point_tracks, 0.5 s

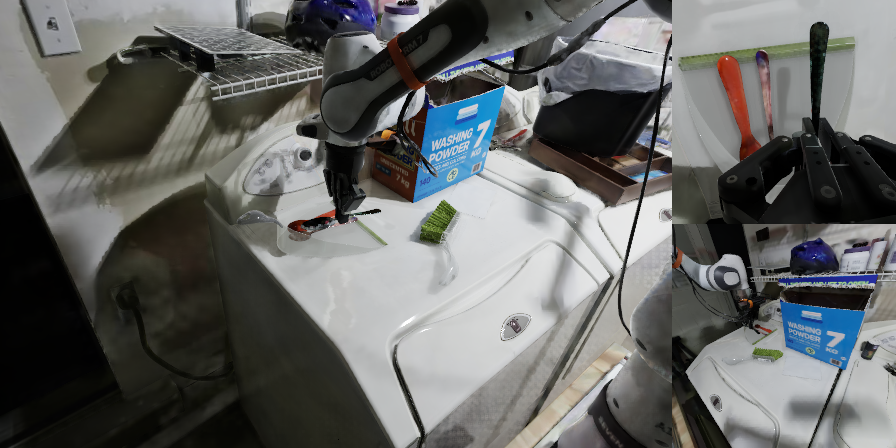R 13 -18 846, -2 82 57, 47 51 -72, 8. Camera 539, 3 -82 -57
0: (344.3, 162.9, 0.777)
1: (339.2, 212.2, 0.856)
2: (345.7, 218.9, 0.835)

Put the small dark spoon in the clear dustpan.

0: (341.6, 183.6, 0.807)
1: (337.3, 230.2, 0.883)
2: (341.8, 235.2, 0.868)
